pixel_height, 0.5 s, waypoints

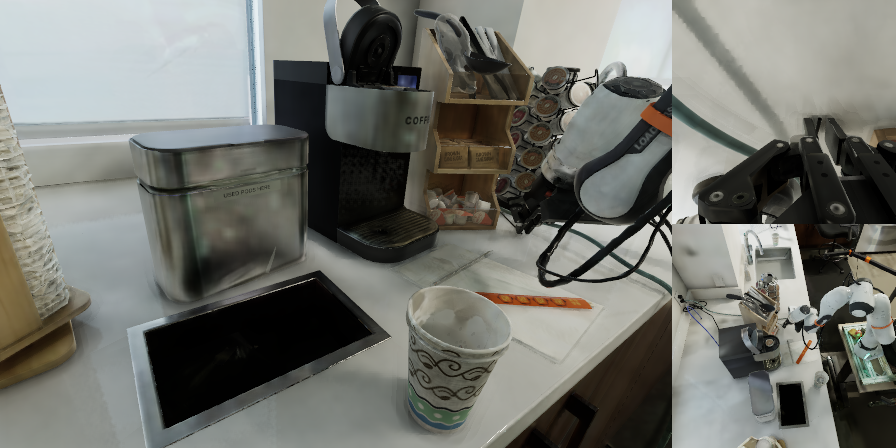R 427 301 685, 4 86 51, -100 1 6, 16. Camera 319, 2 41 91, 100 -5 0

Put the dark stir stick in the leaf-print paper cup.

R520228012502498501501
